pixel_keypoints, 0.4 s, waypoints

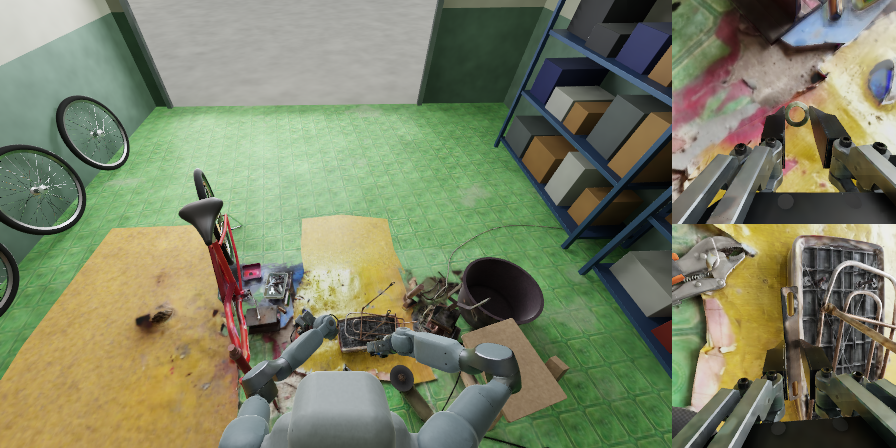R 173 590 1372, -30 45 84, -15 -89 43, 14. L -186 545 1482, -47 37 80, 53 -61 59, 21. Camera 1548, -1 -67 -74

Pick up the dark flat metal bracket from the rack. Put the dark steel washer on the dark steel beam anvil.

R518687513509692515510686512 L460639503449641493447647501
